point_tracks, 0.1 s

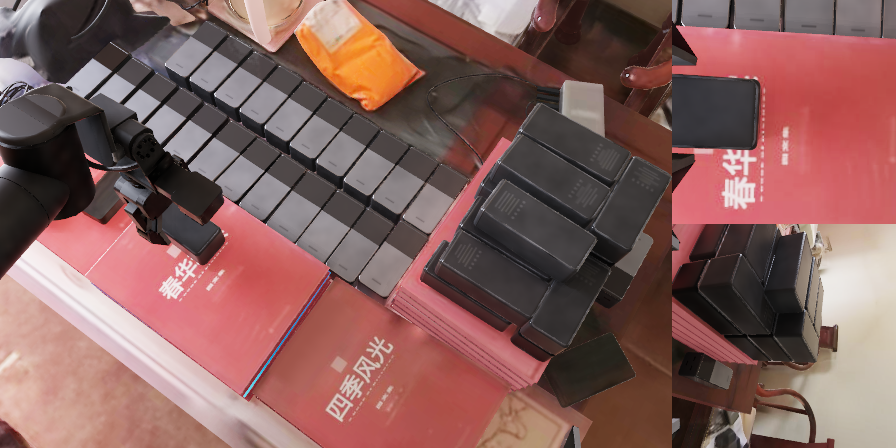R 314 221 725, 13 -78 62, 99 12 -5, 107. L -226 -8 947, 13 47 87, -57 75 -32, 66. Camera 994, 0 -38 -92
0: (640.1, 543.3, 0.650)
1: (564.5, 417.9, 0.728)
2: (681.3, 433.7, 0.722)
10: (146.5, 173.5, 0.842)
11: (158.7, 241.5, 0.933)
12: (197.4, 196.6, 0.960)

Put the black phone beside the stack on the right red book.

10: (146.7, 170.6, 0.838)
11: (158.9, 239.6, 0.929)
12: (199.1, 192.8, 0.957)
